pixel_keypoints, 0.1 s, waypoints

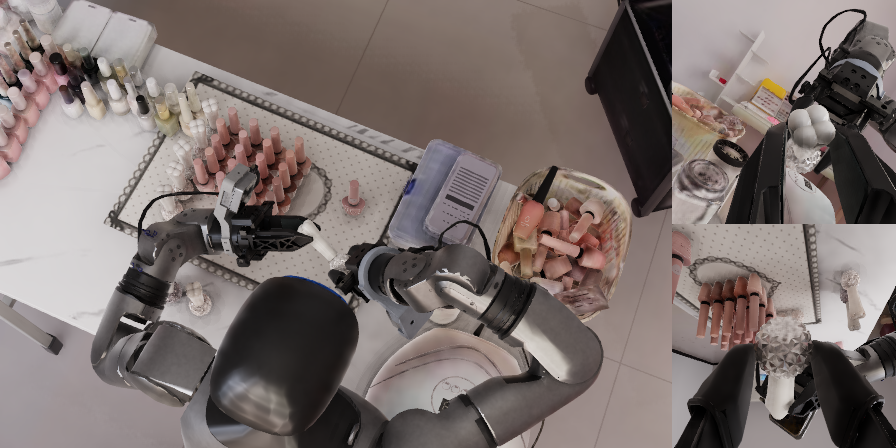R 9 51 1199, -47 -6 88, -65 70 -29, 31. L -34 12 1198, 92 1 -39, -35 50 -80, 22. Camera 1320, 0 -37 -93

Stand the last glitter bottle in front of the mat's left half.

R558577500512551496502570504 L387515500470522507475510492
